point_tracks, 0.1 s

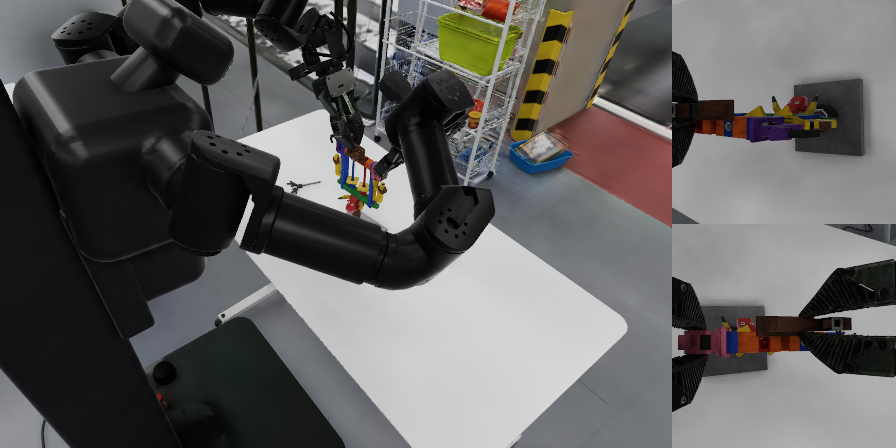R 108 -120 1107, -35 37 86, 74 -46 49, 18. L 43 -185 1120, 33 89 33, 73 -46 51, 10. Camera 924, 1 -73 -69
0: (408.7, 144.7, 1.003)
1: (377.9, 174.8, 1.097)
2: (389.4, 168.1, 1.116)
10: (337.6, 92.8, 1.081)
11: (359.2, 141.1, 1.128)
12: (349.9, 146.0, 1.113)

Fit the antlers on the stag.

0: (408.7, 144.8, 1.003)
1: (380.6, 173.3, 1.102)
2: (386.7, 169.7, 1.112)
10: (338.3, 92.6, 1.081)
11: (358.2, 141.9, 1.126)
12: (352.0, 145.1, 1.116)
